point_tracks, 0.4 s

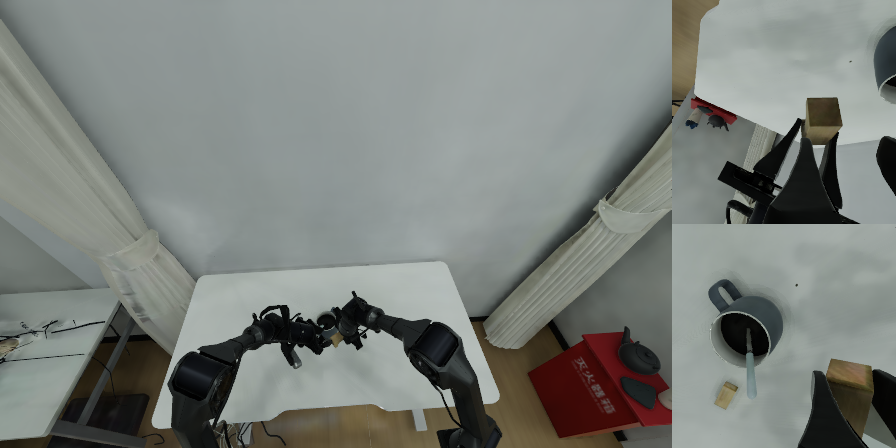R 31 376 938, -9 60 79, 54 70 -47, 35. L -41 371 898, 64 39 66, -53 -40 75, 51. Camera 1117, -1 -69 -73
0: (349.6, 322.7, 0.842)
1: (340.6, 326.7, 0.951)
2: (349.6, 341.1, 0.925)
10: (296.4, 332.9, 0.818)
11: (318.3, 330.0, 0.924)
12: (329.0, 345.3, 0.871)

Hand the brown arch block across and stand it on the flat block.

0: (349.1, 322.6, 0.839)
1: (341.5, 329.1, 0.942)
2: (346.7, 337.5, 0.928)
10: (296.8, 333.0, 0.815)
11: (318.8, 329.6, 0.921)
12: (329.7, 345.0, 0.868)
